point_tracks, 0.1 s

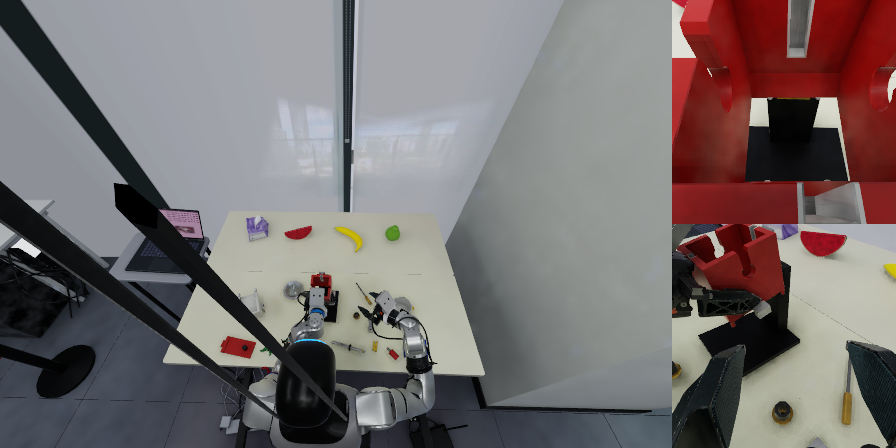R 105 268 881, -71 -27 65, 67 -56 49, 61. L -55 265 963, 8 -39 92, 100 3 -8, 74. Camera 1005, -3 -67 -74
0: (395.9, 318.8, 0.803)
1: (359.0, 309.5, 0.862)
2: (373.1, 293.0, 0.901)
10: (316.9, 316.6, 0.853)
11: (334.0, 294.3, 0.959)
12: (309.4, 293.1, 0.966)

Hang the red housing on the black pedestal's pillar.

0: (396.0, 318.8, 0.803)
1: (359.1, 309.5, 0.862)
2: (373.1, 293.0, 0.901)
10: (317.3, 318.4, 0.863)
11: (329.4, 298.5, 0.974)
12: (315.6, 297.3, 0.979)
